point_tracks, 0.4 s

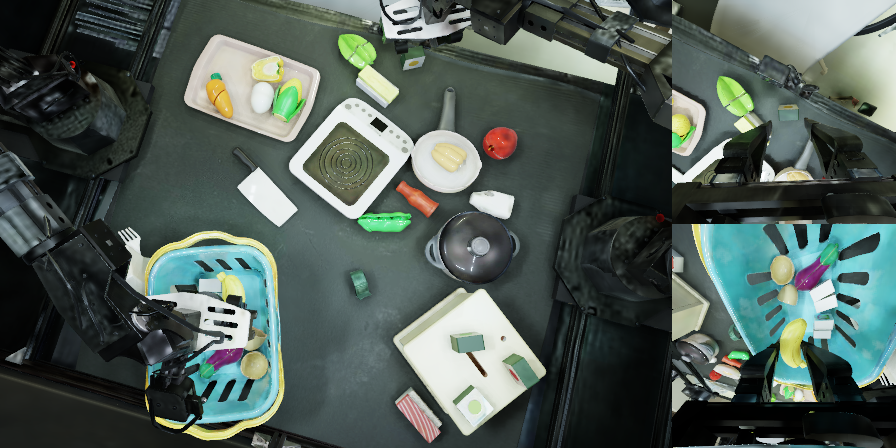R -153 121 618, 21 12 97, -97 -9 22, 30. L 137 -302 731, -4 -7 100, 98 -21 2, 49. Camera 750, -1 -14 -99
0: (183.8, 315.9, 0.502)
1: (246.0, 310.6, 0.613)
2: (213.9, 305.9, 0.624)
10: (435.7, 17.3, 0.611)
11: (436.2, 41.9, 0.732)
12: (396.9, 50.2, 0.730)

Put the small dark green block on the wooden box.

0: (181.2, 285.9, 0.439)
1: (247.9, 290.4, 0.550)
2: (222.3, 285.4, 0.559)
10: (430.3, 25.2, 0.640)
11: (432.7, 48.0, 0.760)
12: (394.4, 56.3, 0.759)
